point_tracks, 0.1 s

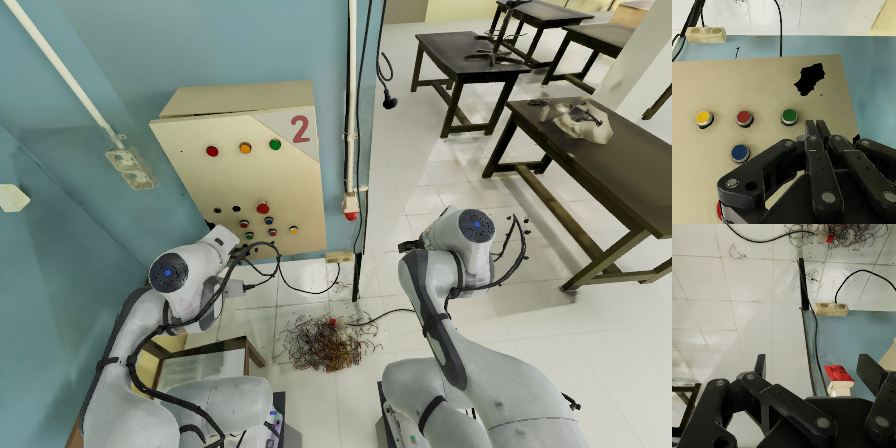R 257 75 830, -1 21 98, -99 12 -3, 88. L -319 85 816, -5 -1 100, -99 9 -5, 5. Camera 1890, -3 -67 -75
0: (432.1, 242.6, 0.713)
1: (435.3, 246.1, 0.832)
2: (401.2, 250.3, 0.828)
10: (216.3, 256.9, 0.696)
11: (227.7, 252.2, 0.815)
12: (236.0, 251.4, 0.817)

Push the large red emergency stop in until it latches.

10: (228.2, 257.3, 0.689)
11: (238.4, 245.5, 0.807)
12: (245.2, 244.8, 0.807)
